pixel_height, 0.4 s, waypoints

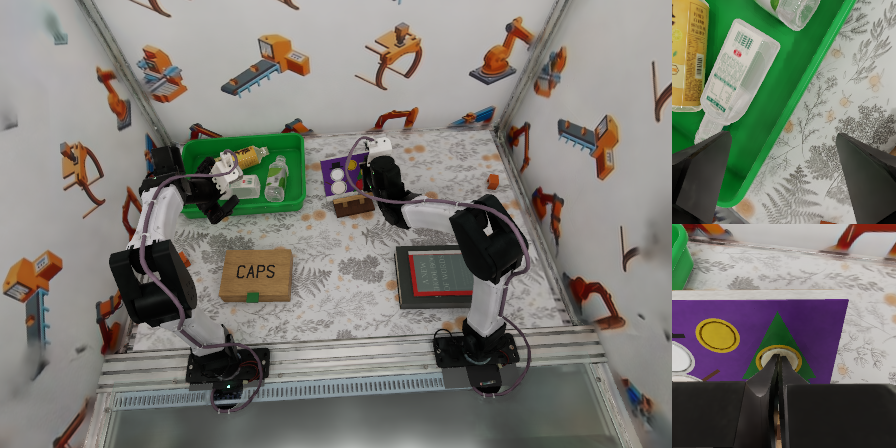R 73 815 685, -20 27 94, 98 0 21, 0. L -327 800 582, 43 70 57, 54 31 -78, 87. Camera 950, -2 85 52, 100 2 0

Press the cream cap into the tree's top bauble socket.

R369173142499501499559 L222197150500500500501
